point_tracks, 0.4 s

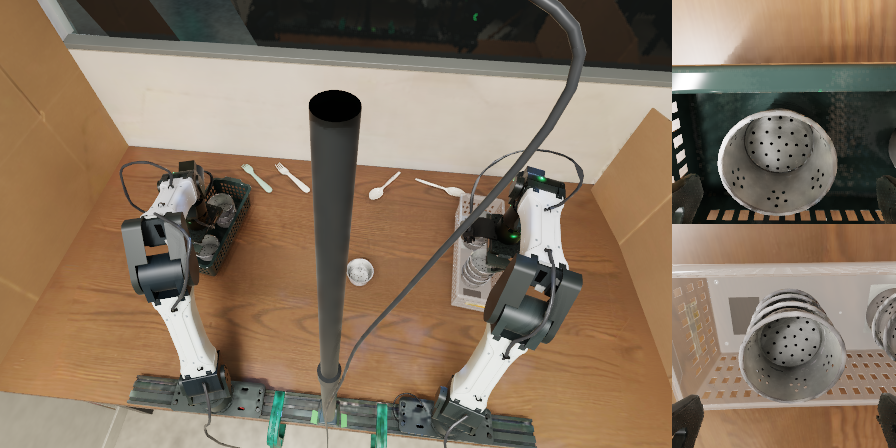R 382 71 891, -1 54 84, 22 -82 53, 92. L -366 37 1001, -16 51 84, 26 -80 54, 91. Camera 930, 2 -56 -83
0: (512.5, 226.4, 0.790)
1: (492.3, 273.2, 0.861)
2: (492.0, 233.8, 0.921)
10: (195.7, 214.2, 0.900)
11: (211.8, 221.4, 1.031)
12: (193.4, 254.8, 0.971)

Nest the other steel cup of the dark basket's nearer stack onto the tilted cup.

0: (512.6, 226.5, 0.790)
1: (492.3, 273.3, 0.861)
2: (492.1, 233.7, 0.921)
10: (198.5, 221.8, 0.921)
11: (214.1, 229.6, 1.052)
12: (196.0, 262.5, 0.988)
